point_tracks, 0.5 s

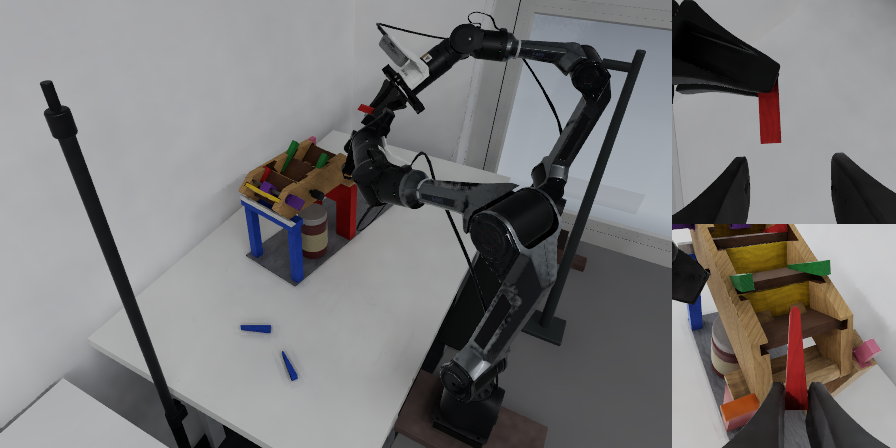R 88 -246 1022, -79 59 19, -42 -73 54, 9. L 56 -194 949, -4 -58 81, -55 69 47, 36. Camera 775, 0 -78 -63
0: (423.1, 73.3, 0.999)
1: (380.2, 113.6, 1.014)
2: (374.0, 105.4, 1.030)
10: (369.6, 154.5, 0.851)
11: (355.9, 137.8, 0.962)
12: (372.2, 115.5, 0.936)

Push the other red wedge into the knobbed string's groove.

0: (423.1, 73.3, 0.999)
1: (379.2, 112.3, 1.017)
2: (375.0, 106.7, 1.027)
10: (371.4, 152.5, 0.847)
11: (358.6, 134.8, 0.957)
12: (375.2, 112.9, 0.930)
